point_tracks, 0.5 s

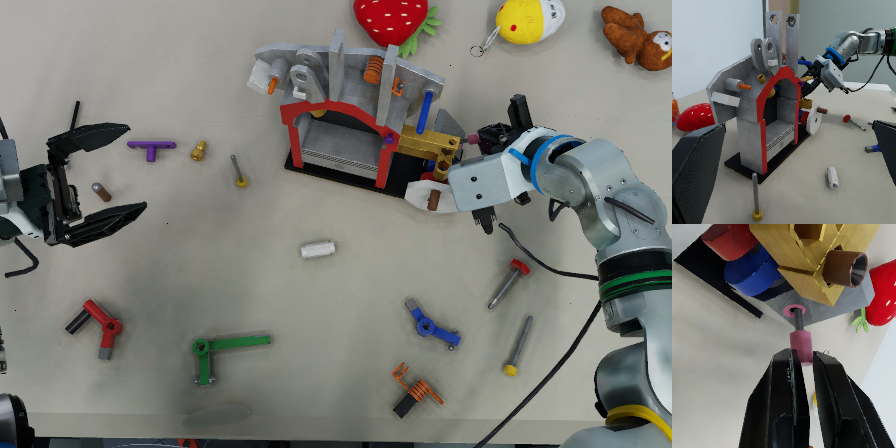R 173 -98 658, -31 -32 90, -37 -83 -42, 11. L -199 -52 537, 94 -34 1, 33 88 -35, 82. Camera 663, 0 -36 -93
0: (551.7, 162.8, 0.550)
1: (488.3, 151.5, 0.665)
2: (481.4, 127.6, 0.652)
10: (6.7, 212.3, 0.536)
11: (137.2, 215.6, 0.520)
12: (116.0, 124.8, 0.555)

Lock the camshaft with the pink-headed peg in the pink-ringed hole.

0: (548.8, 167.0, 0.553)
1: (484.9, 151.2, 0.665)
2: (480.2, 136.0, 0.657)
10: (6.8, 212.2, 0.536)
11: (137.3, 215.6, 0.520)
12: (116.3, 124.8, 0.555)
